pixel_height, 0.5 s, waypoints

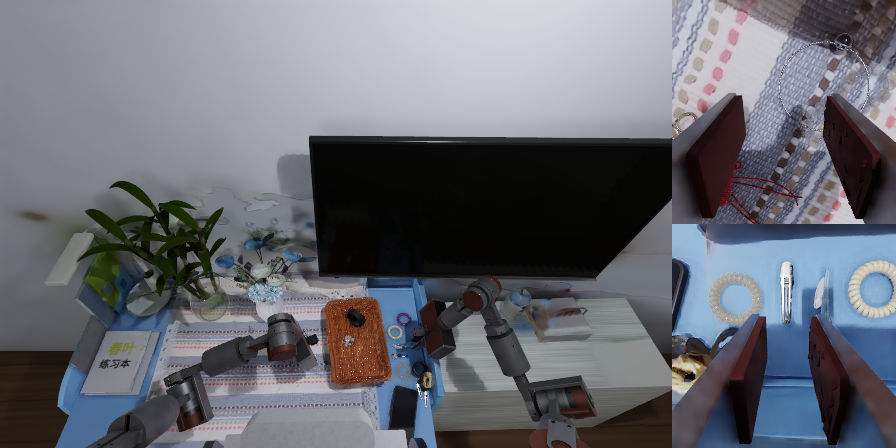R 245 1119 479, -37 93 -1, -2 0 100, 19. L -106 1170 470, 19 98 10, 47 0 -88, 37. Camera 1222, -1 75 67, 100 1 0

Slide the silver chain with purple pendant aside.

R416344104500500501499 L309354044500500501494
